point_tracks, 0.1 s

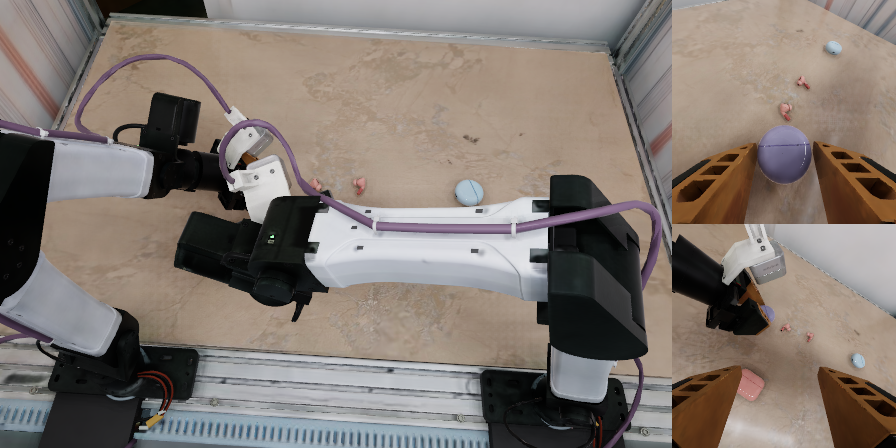R -60 -11 646, 0 -36 93, 93 -34 -14, 76. L -113 -73 779, 72 3 70, 52 64 -56, 49. Camera 716, 2 -48 -87
0: (282.3, 252.2, 0.534)
1: (260.0, 227.7, 0.653)
2: (324.5, 203.4, 0.640)
10: (201.2, 171.5, 0.695)
11: (277.0, 192.2, 0.760)
12: (258.6, 167.5, 0.799)

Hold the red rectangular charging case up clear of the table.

0: (279.2, 267.1, 0.557)
1: (265.1, 231.5, 0.675)
2: (330.8, 220.1, 0.657)
10: (191.3, 175.1, 0.692)
11: (264.4, 196.4, 0.766)
12: (246.3, 172.1, 0.800)
